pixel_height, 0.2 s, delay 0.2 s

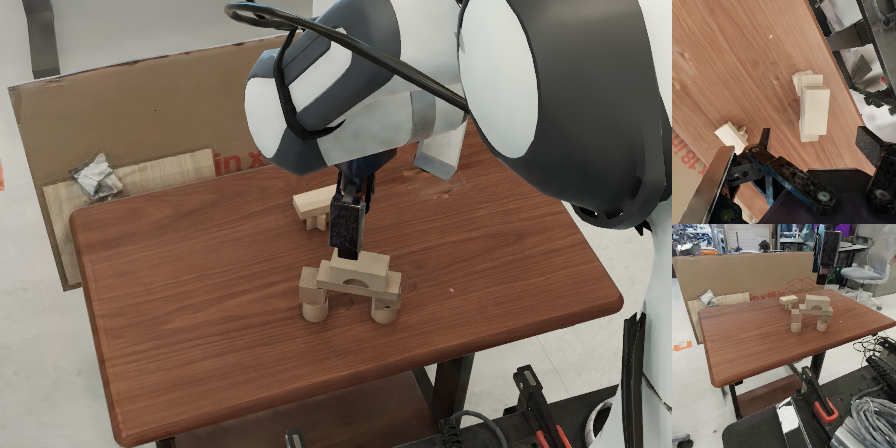R 29 795 708, 0 100 2, -21 2 -98, 88. Camera 944, 1 75 66, 100 -1 0

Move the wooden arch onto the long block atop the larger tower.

R359230152498500500499
